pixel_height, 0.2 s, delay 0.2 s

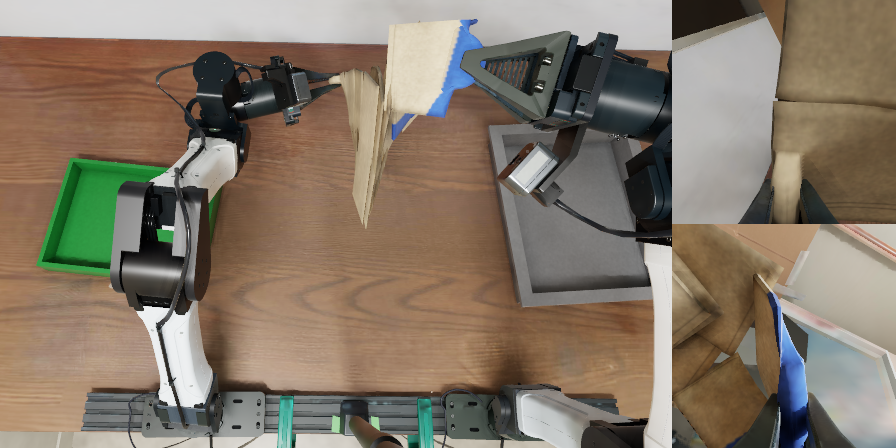R 126 340 261, -96 0 27, -12 -90 -43, 11. L 8 647 460, 97 -2 26, 24 47 -85, 12. Camera 885, 2 95 32, 100 -2 0

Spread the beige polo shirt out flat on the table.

R499055542500546500489 L300059270518458505488
